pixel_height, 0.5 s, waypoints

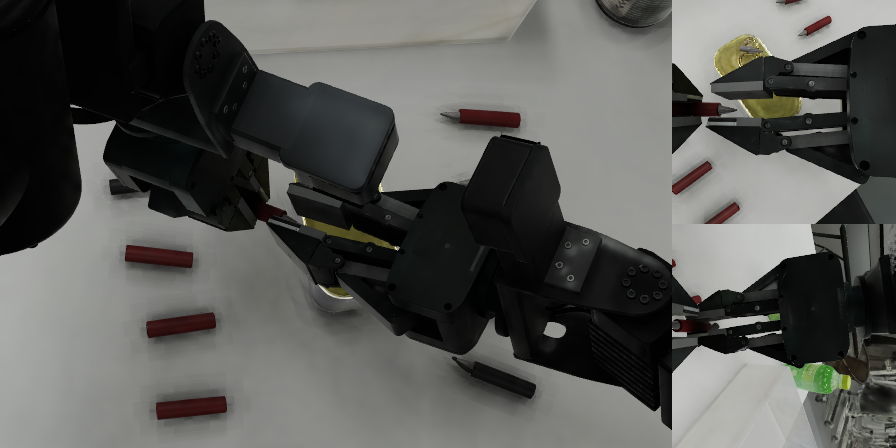R 112 752 279, -81 43 40, 45 0 90, 17. L 72 764 296, 37 93 -3, -40 13 -91, 11. Camera 856, 16 93 34, 99 -17 0

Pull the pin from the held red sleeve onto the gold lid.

R302221104500500500483 L236197093500500500489
